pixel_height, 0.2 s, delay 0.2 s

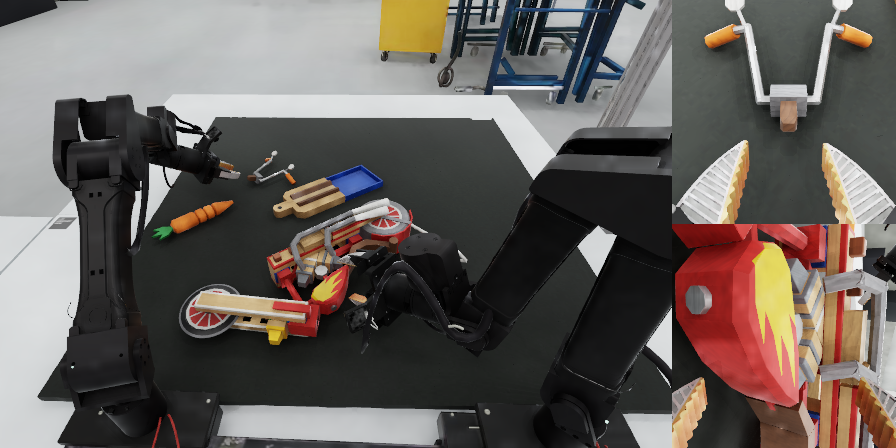R 24 493 418, -67 42 61, -27 -90 33, 74. L -279 503 792, 64 59 50, 61 1 -79, 37. Camera 566, -1 66 76, 100 1 0

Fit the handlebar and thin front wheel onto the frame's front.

R351281071501499503499 L234172056499500500499
